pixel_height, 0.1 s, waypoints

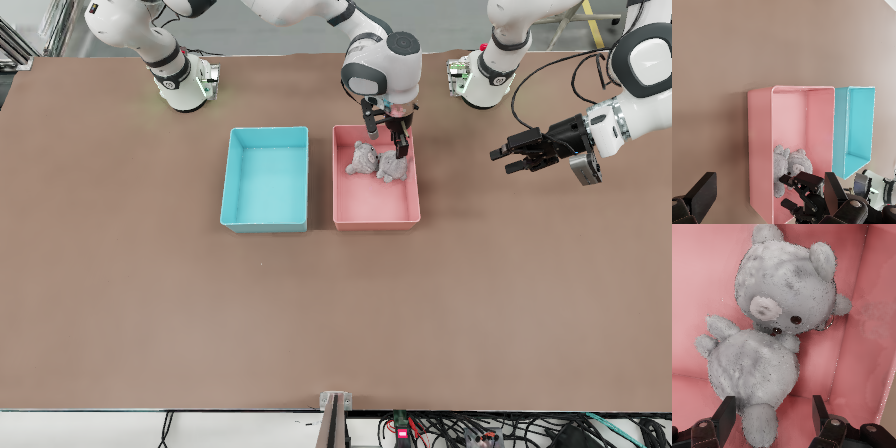R 172 846 550, 13 99 -7, -16 9 98, 64. L 366 663 385, -71 71 -1, -71 -71 -1, 86. Camera 936, -2 94 34, 100 2 0

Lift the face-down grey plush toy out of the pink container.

R401150083498498499499 L498163273500500500500
